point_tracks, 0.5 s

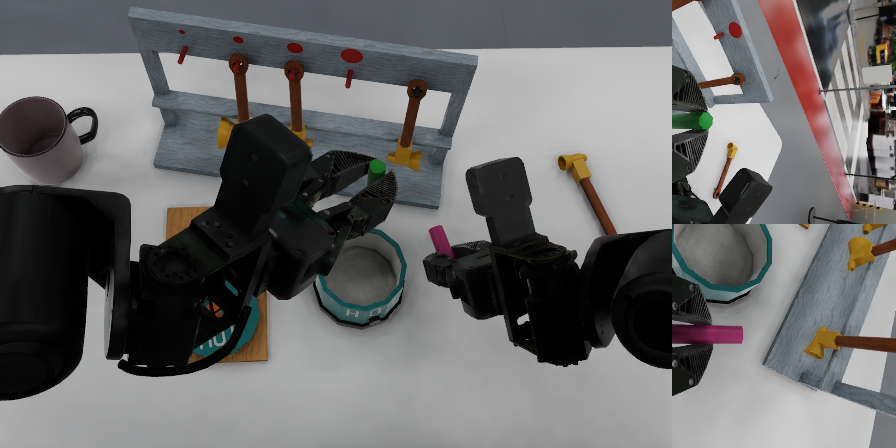R 131 39 852, -23 -13 97, 94 -29 19, 17. L 37 -46 654, 61 -41 68, 74 61 -29, 15. Camera 865, 3 -41 -91
0: (489.8, 276.3, 0.736)
1: (431.7, 261.2, 0.848)
2: (459.8, 252.1, 0.855)
10: (291.9, 227.8, 0.572)
11: (390.9, 185.6, 0.649)
12: (362.4, 163.2, 0.659)

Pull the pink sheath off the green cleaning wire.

0: (504.2, 284.8, 0.775)
1: (459.8, 276.3, 0.892)
2: (474.7, 272.5, 0.895)
10: (292.9, 218.5, 0.556)
11: (388.5, 170.6, 0.635)
12: (371.7, 157.4, 0.640)
